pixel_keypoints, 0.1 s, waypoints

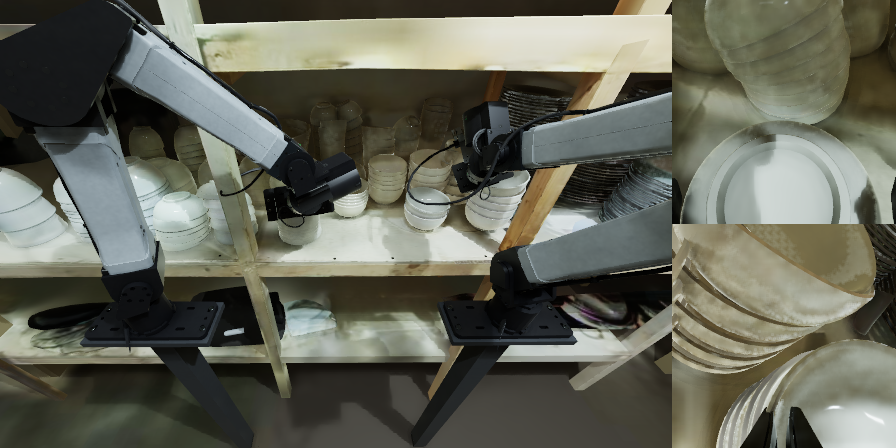R 344 -115 617, 43 -4 90, 86 -30 -42, 8. L -92 -52 610, -23 -4 97, 96 -16 22, 98. Camera 427, 1 -79 -61

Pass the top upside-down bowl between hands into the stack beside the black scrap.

R647416512637433507645428513 L466470511486469511435479507
